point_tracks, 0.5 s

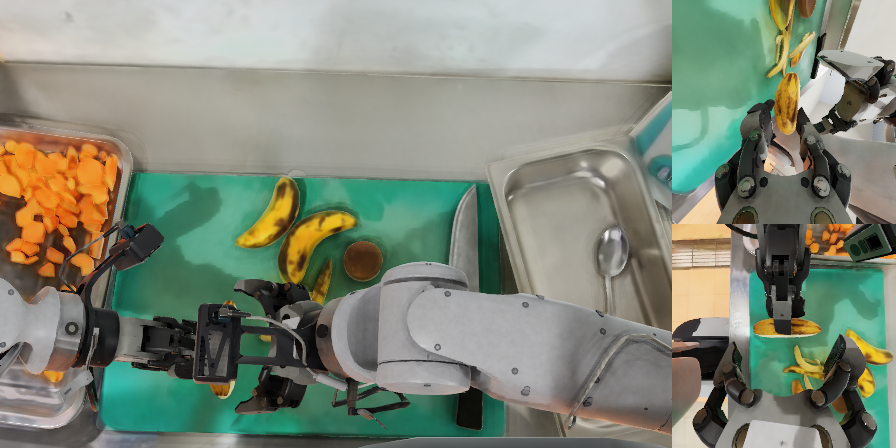R -97 130 866, -71 17 69, 3 -96 27, 120. L -129 133 882, 82 19 54, 57 -20 -80, 28. Camera 966, 0 -27 -96
0: (322.7, 340.3, 0.784)
1: (237.7, 418.1, 0.847)
2: (246.3, 283.1, 0.885)
10: (103.0, 337.5, 0.817)
11: (224.1, 348.7, 0.863)
12: (203.5, 352.3, 0.901)

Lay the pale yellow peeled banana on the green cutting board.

0: (299.0, 342.4, 0.807)
1: (218.3, 418.3, 0.871)
2: (227.6, 286.3, 0.909)
10: (103.0, 337.3, 0.817)
11: (222.8, 348.8, 0.865)
12: (204.8, 352.0, 0.898)
